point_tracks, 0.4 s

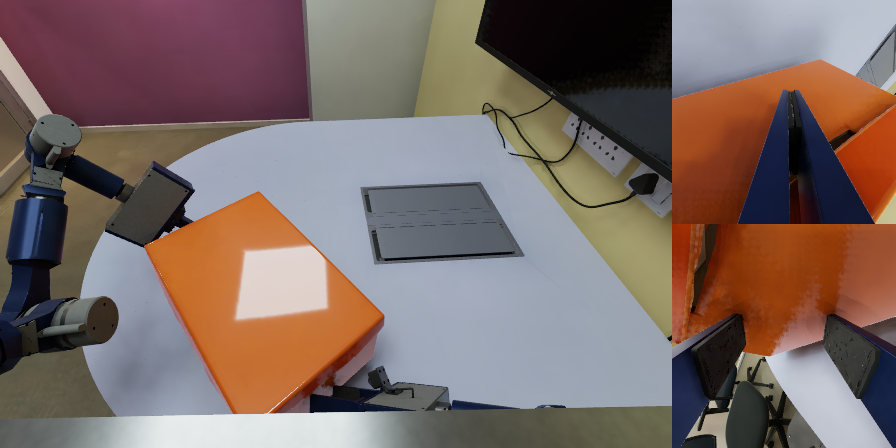R -11 281 512, -87 13 48, 49 23 84, 60. L -287 25 717, 63 47 62, 62 -78 -5, 0. Base. Head 0 45. Camera 668, 0 -69 -72
0: (401.8, 410.4, 0.455)
1: (315.7, 405.5, 0.479)
2: (341.4, 394.0, 0.546)
10: (155.5, 208.4, 0.642)
11: (210.7, 231.5, 0.716)
12: (205.3, 238.4, 0.717)
base: (0.000, 0.000, 0.000)
head: (0.000, 0.783)

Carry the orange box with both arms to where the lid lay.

0: (401.6, 410.4, 0.456)
1: (315.6, 405.4, 0.480)
2: (341.4, 394.0, 0.547)
10: (155.5, 208.3, 0.642)
11: (210.8, 231.4, 0.716)
12: (205.4, 238.3, 0.717)
base: (0.006, 0.010, 0.040)
head: (0.002, 0.784)
